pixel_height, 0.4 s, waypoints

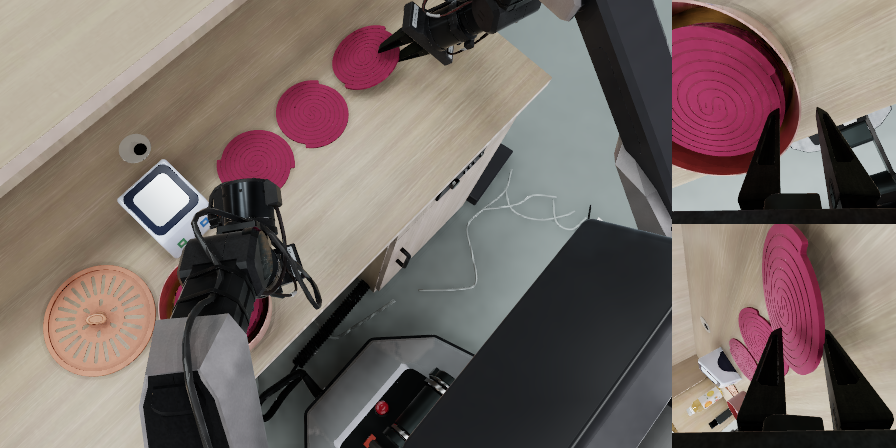R 91 807 566, -71 70 11, 70 71 -8, 26. L -102 784 175, -5 99 12, 94 0 34, 24. Camera 856, 0 95 31, 100 0 0

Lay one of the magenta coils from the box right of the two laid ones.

R398063022499500499499 L268280069501501500501
